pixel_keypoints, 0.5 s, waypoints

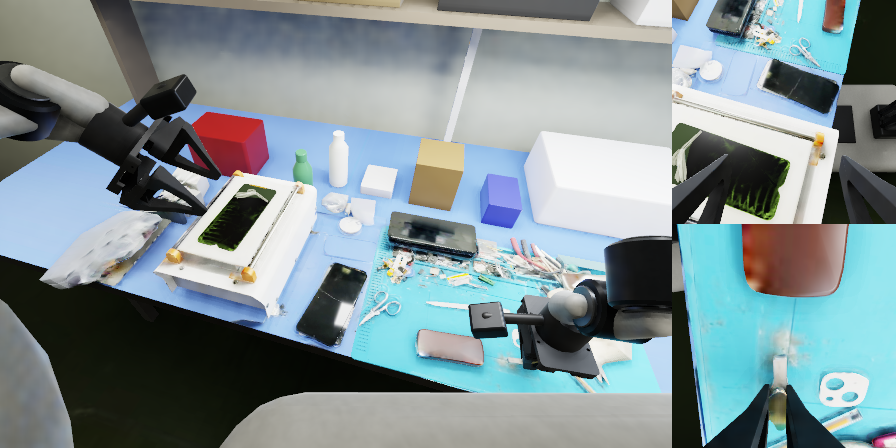R 285 201 487, 1 71 70, 18 -69 70, 10. L -172 -45 435, 70 50 51, 0 72 -70, 69. Base. Camera 511, 0 -70 -71

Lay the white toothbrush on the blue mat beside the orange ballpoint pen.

R730644513695730498688683522 L274362500359486496379416503 B500500500
